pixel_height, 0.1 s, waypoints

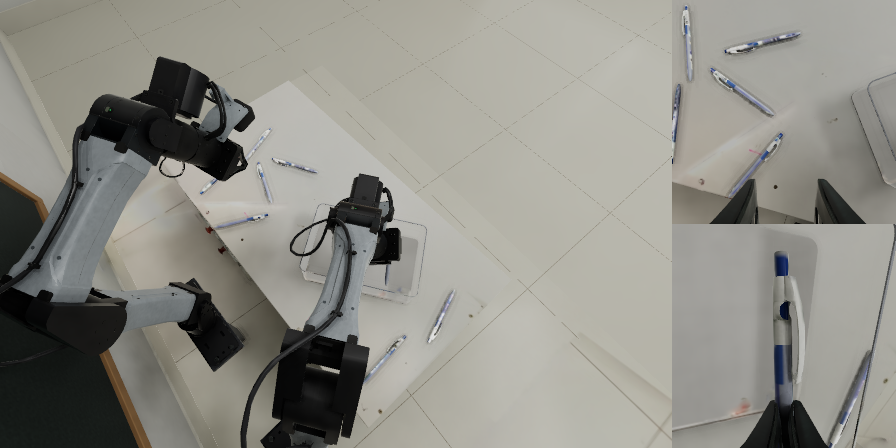R 114 702 265, 45 89 9, 89 -44 -11, 7. L -192 534 395, 27 87 41, 84 0 -55, 30. Camera 809, 0 90 44, 100 0 0

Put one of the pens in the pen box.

R400249124509509491496 L235161275500501501501
